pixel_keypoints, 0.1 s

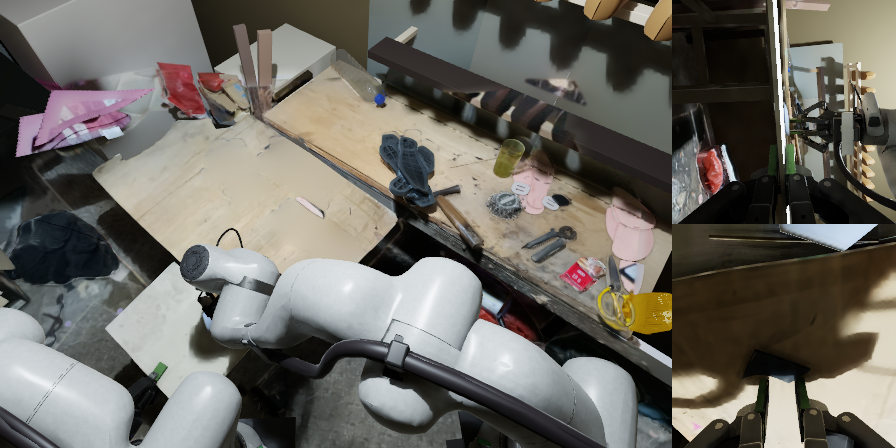R -185 171 1089, 23 30 93, -66 -65 37, 21. L -430 359 1033, 50 -78 37, -5 -45 -89, 4. Camera 1046, -2 -48 -88

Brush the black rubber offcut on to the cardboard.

R404598499428622497417602500 L298779501331711503333712497
